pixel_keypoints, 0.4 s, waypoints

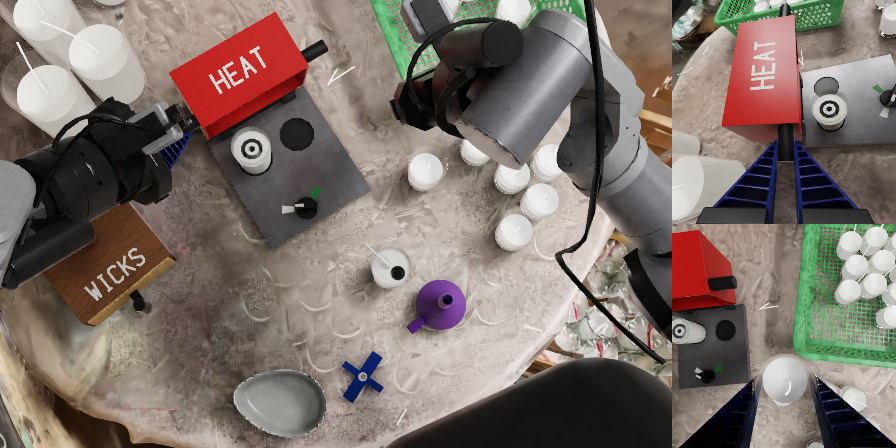R 102 -155 914, -25 -21 95, 89 -44 13, 49. L -186 -115 951, 52 -42 74, 51 85 13, 17. Camera 1044, 0 -20 -98

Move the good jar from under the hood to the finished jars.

R713266507673261514696260505 L275412500351369499343347501
